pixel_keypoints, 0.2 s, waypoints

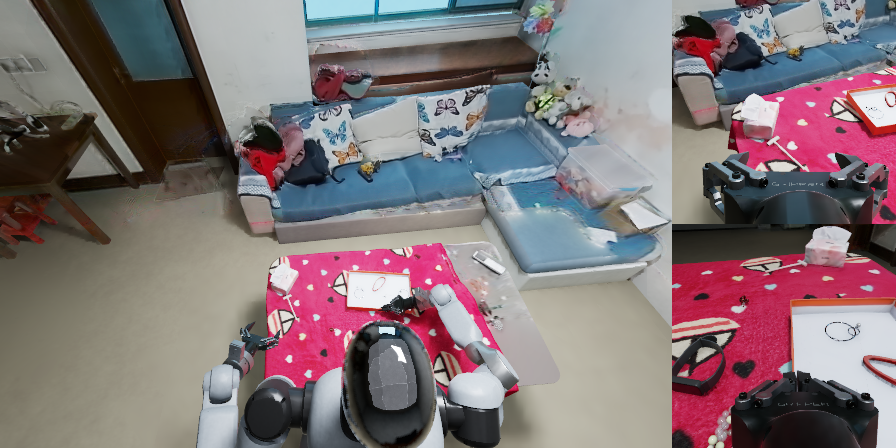R 201 392 1388, -81 31 49, 8 -77 63, 3. L -256 382 1139, 23 -26 94, 96 22 -18, 102. Camera 1356, -2 -63 -78

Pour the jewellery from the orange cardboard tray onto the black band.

R568615483545624487545621481
